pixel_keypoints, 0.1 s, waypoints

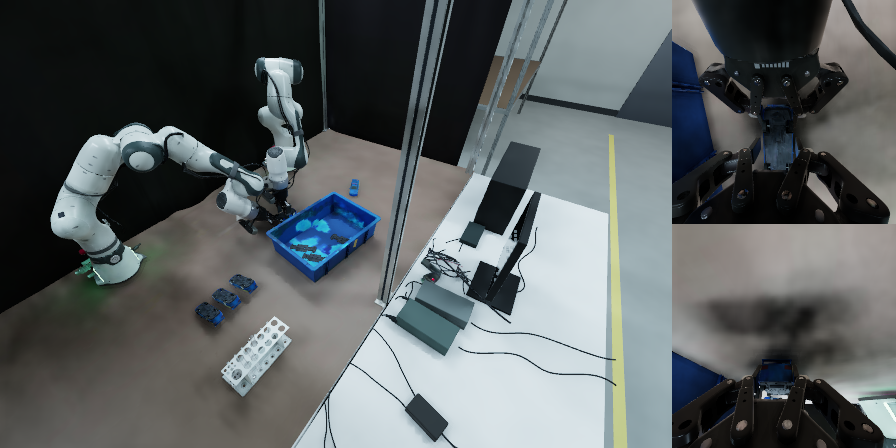R -300 -19 1518, 52 23 82, -66 -51 56, 50. L -272 -54 1519, -2 75 67, -66 -51 56, 58. Camera 1020, 0 -75 -67

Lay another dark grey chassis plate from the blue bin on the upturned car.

R425486500444497508441493493 L445456499443479499452490499
